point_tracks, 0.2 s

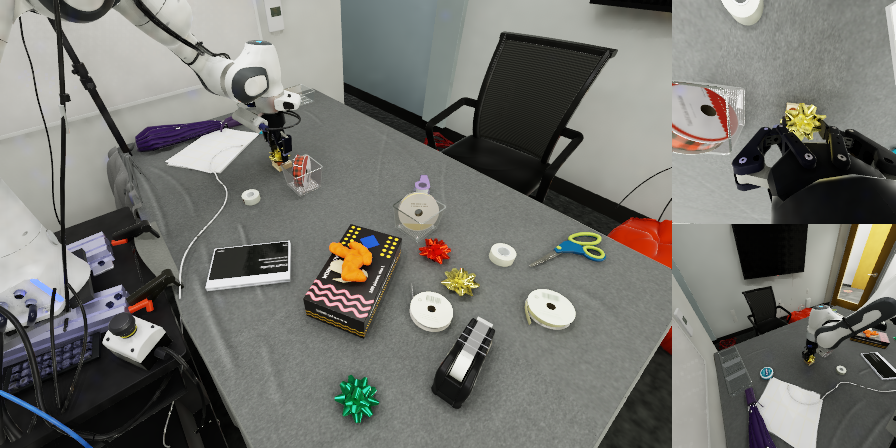R -186 -226 1101, 5 73 68, -65 -49 58, 57. Camera 611, -5 -73 -68
0: (273.8, 122.4, 1.019)
1: (286.8, 160.6, 1.078)
2: (274.0, 152.1, 1.123)

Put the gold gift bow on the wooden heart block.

0: (273.8, 122.4, 1.019)
1: (288.9, 162.0, 1.072)
2: (272.1, 150.8, 1.129)
